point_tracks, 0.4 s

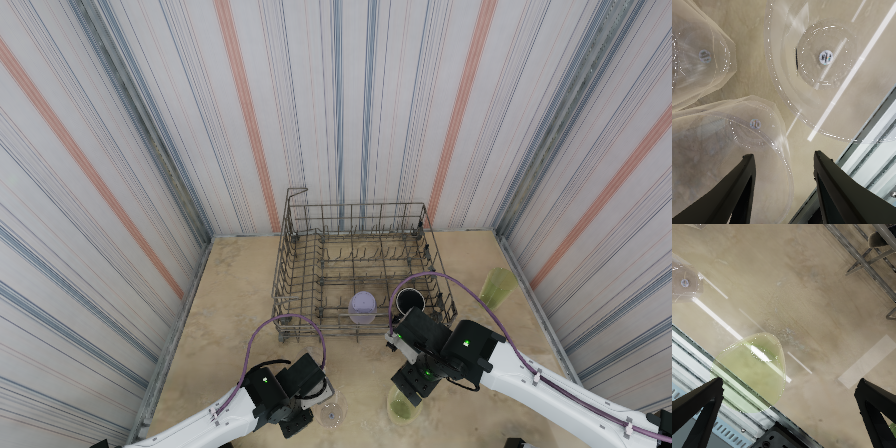R 175 335 681, -13 56 82, 73 -50 46, 90. L -90 440 718, 13 58 80, 51 65 -56, 38. Camera 898, -3 -70 -72
0: (435.3, 362.7, 0.583)
1: (398.2, 391.2, 0.655)
2: (428.3, 355.5, 0.706)
10: (284.7, 403.8, 0.622)
11: (303.7, 421.8, 0.702)
12: (293.0, 397.3, 0.734)

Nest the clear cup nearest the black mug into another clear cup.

0: (439.2, 366.9, 0.572)
1: (404.1, 400.1, 0.639)
2: (432.8, 361.4, 0.693)
10: (284.7, 403.6, 0.622)
11: (303.7, 421.8, 0.702)
12: (293.0, 397.3, 0.734)
